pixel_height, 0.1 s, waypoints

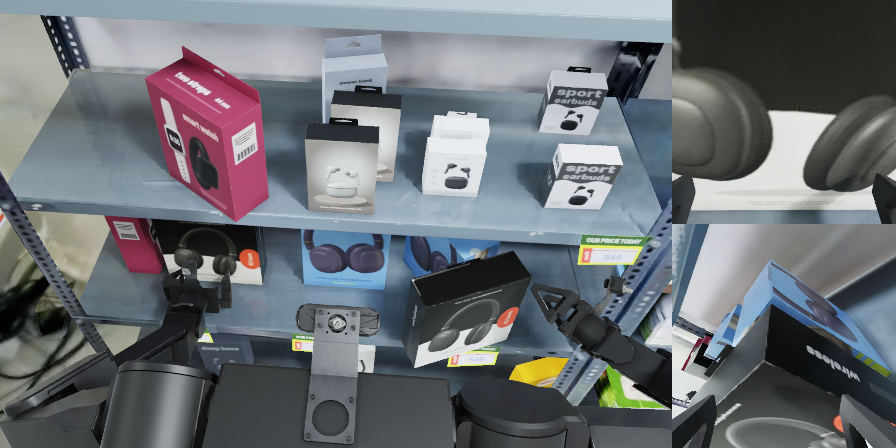R 389 905 607, -56 17 81, 56 80 21, 71. L -288 1066 771, 8 26 96, 100 0 -8, 98. Camera 1124, 0 76 65, 100 0 0

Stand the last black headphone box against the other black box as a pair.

R544295220500500500499 L206283078500509493501
